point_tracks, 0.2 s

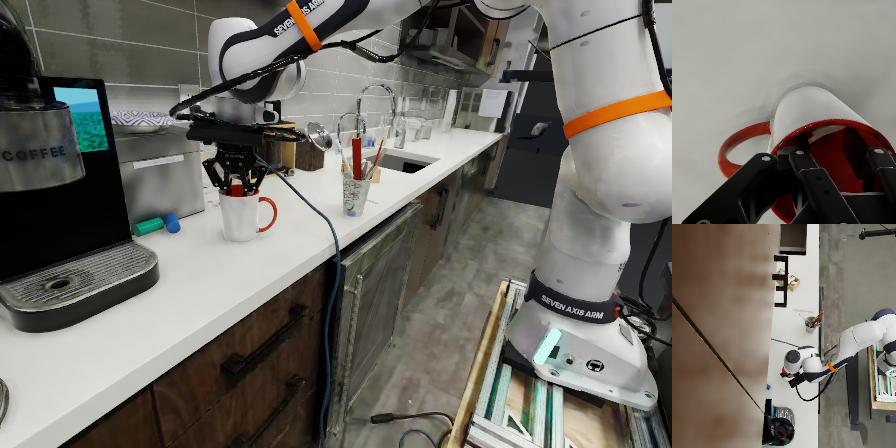R -218 -52 723, -9 91 40, -100 -8 -4, 31. Camera 554, 9 -91 -40
0: (236.1, 146.6, 0.675)
1: (249.7, 201.8, 0.724)
2: (226.5, 199.9, 0.722)

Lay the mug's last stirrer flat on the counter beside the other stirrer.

0: (236.0, 146.7, 0.675)
1: (242.6, 201.3, 0.723)
2: (233.5, 200.6, 0.723)
